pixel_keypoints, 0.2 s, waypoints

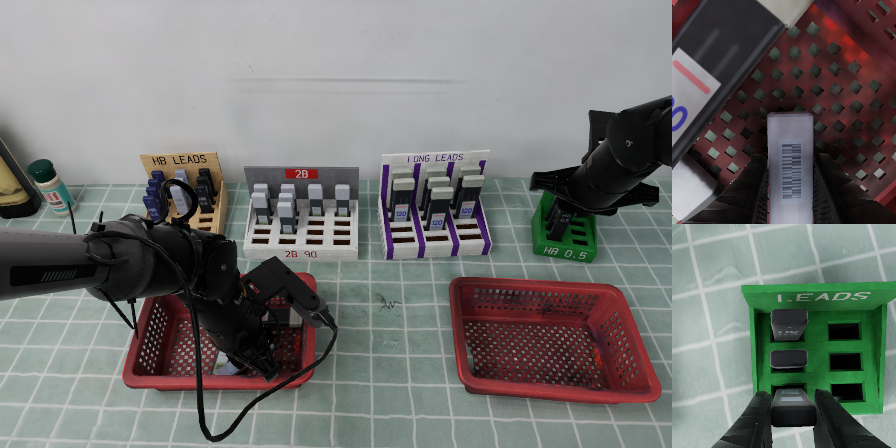R 331 -24 635, 13 29 95, 97 15 -18, 17. L -108 164 581, 9 60 79, 66 56 -50, 17. Camera 553, -2 -68 -73

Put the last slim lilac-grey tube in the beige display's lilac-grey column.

R768431516724479511739483515 L390622486422694496413678481
